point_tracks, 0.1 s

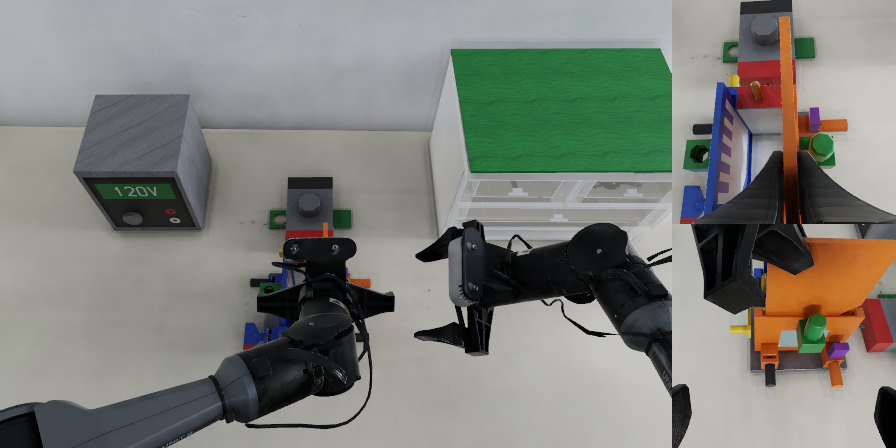R 116 91 693, -73 24 64, 8 -90 43, 99. L -14 82 721, -2 -18 98, 100 0 2, 6. Camera 865, 0 -51 -86
0: (513.5, 278.1, 0.616)
1: (425.4, 340.4, 0.668)
2: (426.6, 252.1, 0.719)
10: (325.6, 316.1, 0.603)
11: (335.0, 285.0, 0.722)
12: (315.7, 285.0, 0.721)

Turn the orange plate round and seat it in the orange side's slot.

0: (513.5, 278.0, 0.616)
1: (425.3, 340.5, 0.667)
2: (426.6, 251.9, 0.719)
10: (324.2, 321.2, 0.606)
11: (332.1, 289.4, 0.725)
12: (317.2, 289.3, 0.724)
